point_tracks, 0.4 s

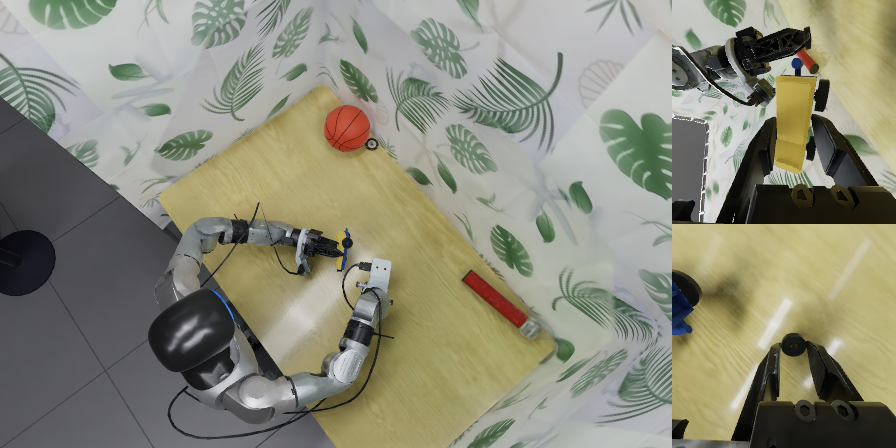R 97 162 1336, 3 -13 99, 98 20 0, 26. L 13 69 1307, 95 27 -12, 21 -31 93, 34. Camera 1370, 0 -29 -96
0: (375.3, 298.9, 1.217)
1: (364.5, 284.4, 1.336)
2: (381.8, 288.0, 1.336)
10: (296.8, 238.2, 1.322)
11: (343.3, 247.3, 1.333)
12: (339.1, 254.9, 1.282)

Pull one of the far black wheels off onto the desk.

0: (376.9, 298.1, 1.234)
1: (372.6, 287.2, 1.354)
2: (380.0, 288.8, 1.353)
10: (296.9, 238.2, 1.322)
11: (342.0, 249.7, 1.317)
12: (340.5, 252.5, 1.298)
